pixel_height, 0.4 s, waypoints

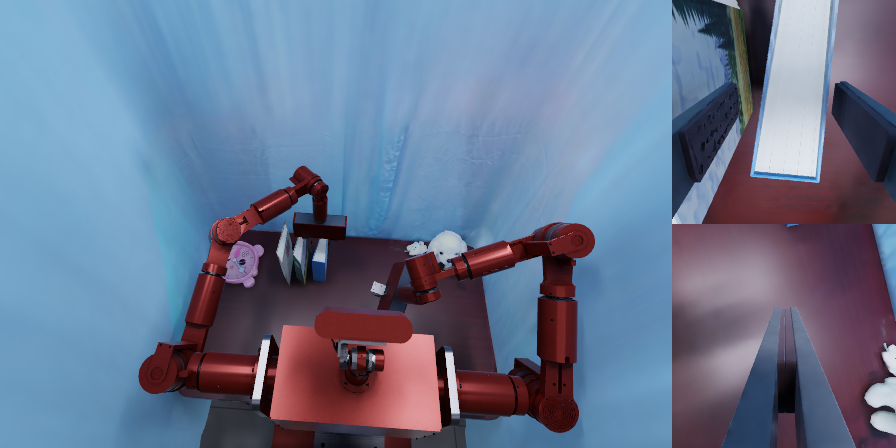R 133 987 410, -25 89 38, 37 -27 89, 0. L -41 1069 606, -2 100 -4, 100 2 -7, 55. Camera 1222, 1 83 55, 100 -1 0

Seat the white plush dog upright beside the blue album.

R377294235 L320244186500500500499
